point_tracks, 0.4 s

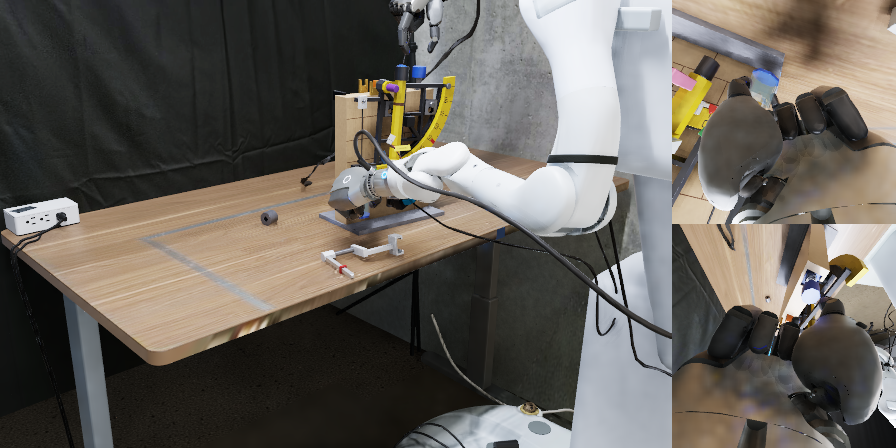R 185 -393 1534, 1 95 33, 96 -10 27, 43, tips -85 -137 224, -81 -189 225, -38 -138 130, -17 -140 127, 0 -149 119. L 53 -39 1471, 17 54 82, -98 3 19, 37, tips -58 147 220, -59 197 221, -22 149 125, -2 151 121, 15 158 110. Camera 496, 0 -95 -32
0: (420.2, -7.2, 1.495)
1: (405.4, 49.6, 1.526)
2: (431.2, 48.7, 1.543)
3: (-0.085, -0.137, 0.224)
4: (-0.081, -0.189, 0.225)
5: (-0.038, -0.138, 0.130)
6: (-0.017, -0.140, 0.127)
7: (0.000, -0.149, 0.119)
10: (352.2, 172.4, 1.372)
11: (347.6, 206.4, 1.476)
12: (373.9, 205.5, 1.466)
13: (-0.058, 0.147, 0.220)
14: (-0.059, 0.197, 0.221)
15: (-0.022, 0.149, 0.125)
16: (-0.002, 0.151, 0.121)
17: (0.015, 0.158, 0.110)

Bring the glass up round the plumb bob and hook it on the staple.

0: (420.2, -7.1, 1.495)
1: (405.0, 49.7, 1.525)
2: (431.6, 48.8, 1.543)
4: (-0.081, -0.188, 0.225)
10: (352.1, 172.5, 1.372)
11: (344.7, 206.7, 1.478)
12: (376.9, 205.5, 1.464)
13: (-0.060, 0.142, 0.220)
14: (-0.060, 0.199, 0.221)
